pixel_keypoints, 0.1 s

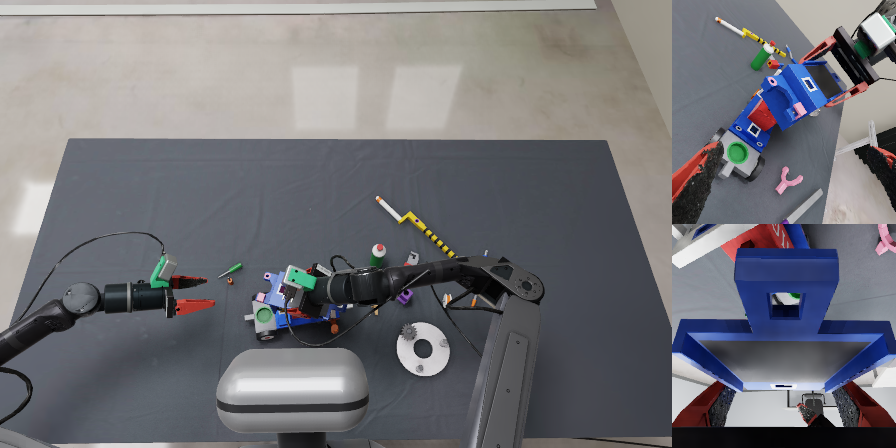R -88 157 1026, -67 14 73, -28 86 -42, 80. L -285 150 987, 91 -1 42, 40 34 -85, 96. Camera 1208, 2 -45 -89

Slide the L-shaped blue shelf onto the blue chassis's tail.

R488589507457584495452621511 L315608512378631512371581510
